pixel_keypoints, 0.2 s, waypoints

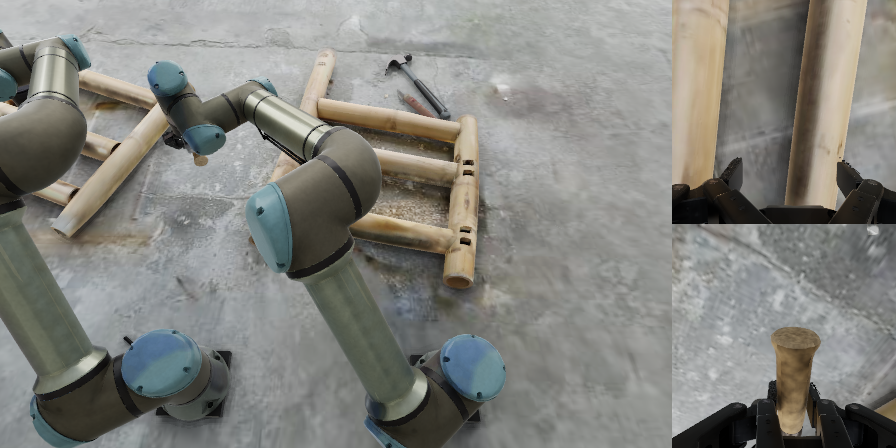R -390 -216 1102, -16 26 95, -90 36 -25, 28. L -773 -255 1113, -2 52 86, 25 -82 51, 87. Camera 952, 2 -52 -85

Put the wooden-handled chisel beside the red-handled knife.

R394313555404346547397347555 L199314500238343502213387498
